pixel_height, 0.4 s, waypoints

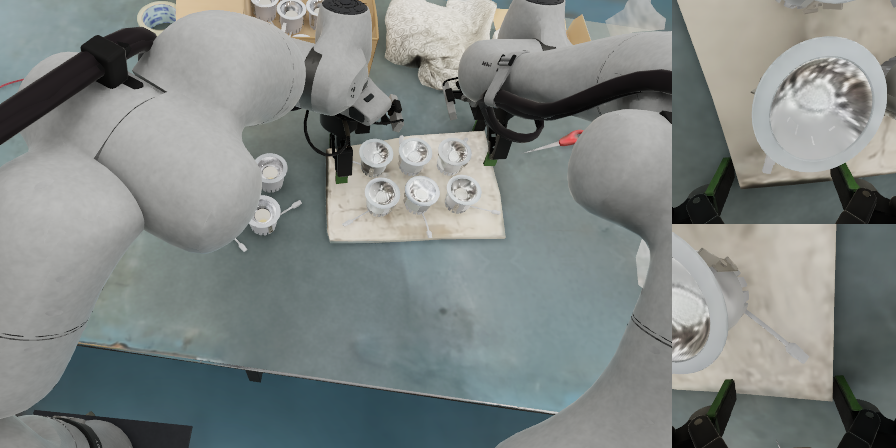R 373 882 637, 3 99 -15, -7 15 99, 86. L 69 881 579, 4 98 -18, 12 -19 -98, 86. Camera 888, 7 89 45, 100 -7 0

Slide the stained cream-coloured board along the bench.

R487168005496507502501 L336174005499508503500
